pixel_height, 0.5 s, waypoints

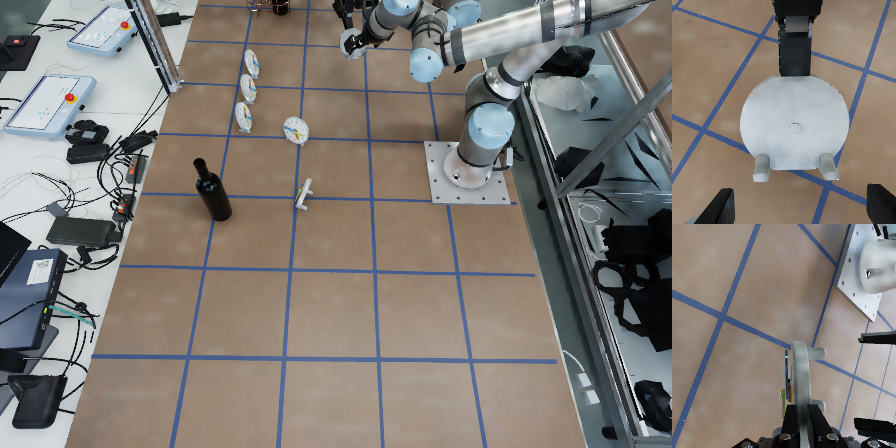R 70 775 1162, 28 72 -63, 31 -69 -65, 10. L 110 791 1072, -23 84 49, 91 0 41, 88. Camera 1008, 3 88 48, 100 -4 0

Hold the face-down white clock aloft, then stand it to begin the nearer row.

R349026233500500500490 L362047224500500500501
